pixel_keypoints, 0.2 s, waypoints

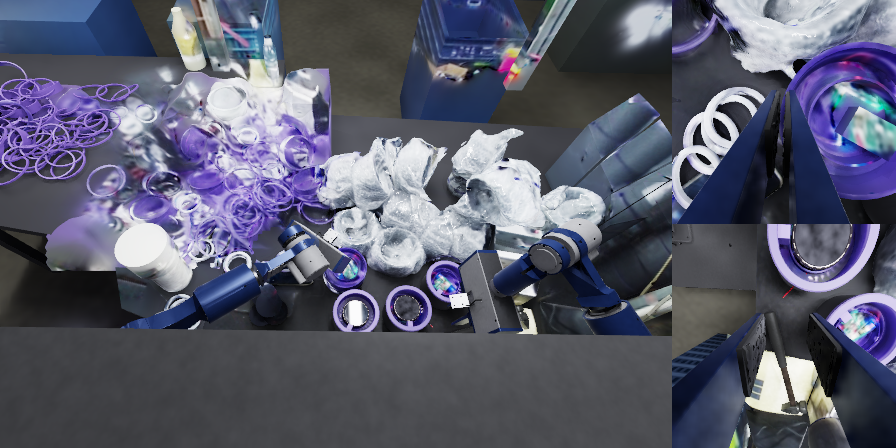R 276 204 728, -12 51 85, -4 -86 51, 31. L -15 79 888, 22 18 96, 79 54 -29, 3. Base. Head 0 60. Camera 876, 3 -51 -86

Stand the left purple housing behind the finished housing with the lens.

R647608500623649502618619498 L483535502497545503492540501 B500500500 E500500
